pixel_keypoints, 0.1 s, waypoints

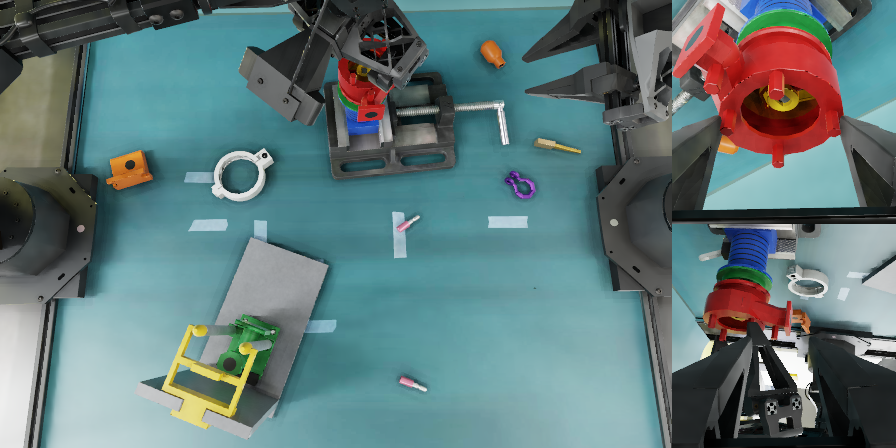R 208 -156 469, -62 9 78, 1 99 -11, 31. L 35 -197 542, 17 3 98, -77 -62 15, 66. Camera 673, -2 -23 -97

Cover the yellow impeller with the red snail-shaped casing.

R838199500699238502701314500 L515186512504232508551285512
